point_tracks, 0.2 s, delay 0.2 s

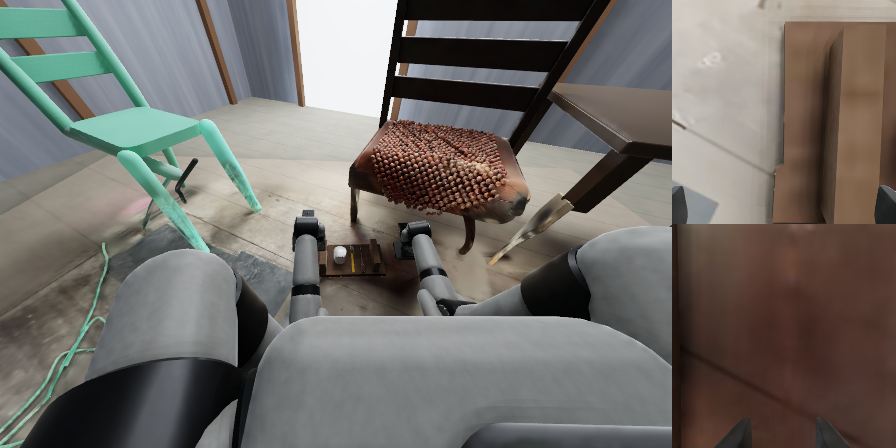R 270 133 827, -1 44 90, 100 -3 2, 22. L -96 79 760, -3 27 96, 100 -2 3, 68. Base. Camera 683, 0 -70 -72
0: (411.2, 246.3, 0.719)
1: (396.2, 256.3, 0.826)
2: (406.2, 256.0, 0.827)
10: (307.2, 238.4, 0.644)
11: (322.3, 244.5, 0.761)
12: (299.1, 245.0, 0.758)
base: (0.000, 0.000, 0.000)

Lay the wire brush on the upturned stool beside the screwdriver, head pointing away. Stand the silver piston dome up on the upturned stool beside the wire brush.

done
